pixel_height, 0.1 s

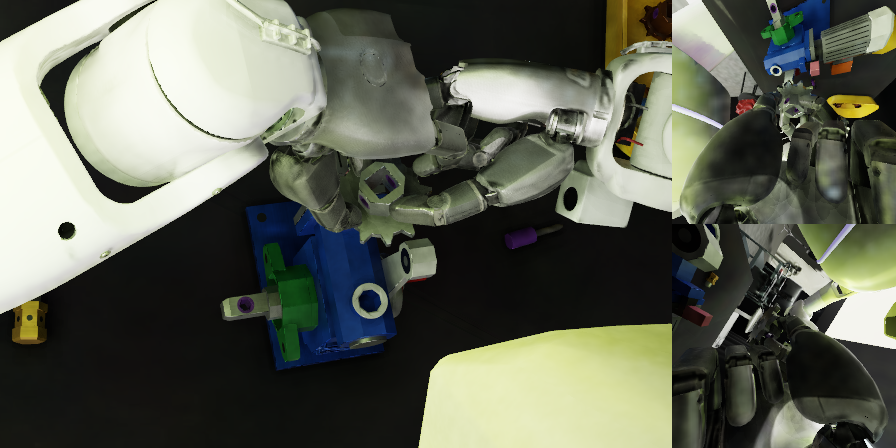R 193 639 233, -70 39 -60, 57 -21 -79, 27, tips -47 -80 197, -44 -115 198, -22 -77 100, -1 -79 92, 17 -86 81. L 189 637 235, 25 97 -5, 77 -17 62, 47, tips -50 71 198, -49 129 200, -21 76 100, 0 78 94, 19 84 83. Camera 900, 23 93 30, 97 -24 0

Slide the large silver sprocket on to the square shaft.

R385188261500500500473t500501500i500501500 L379186261500500500501m500500500
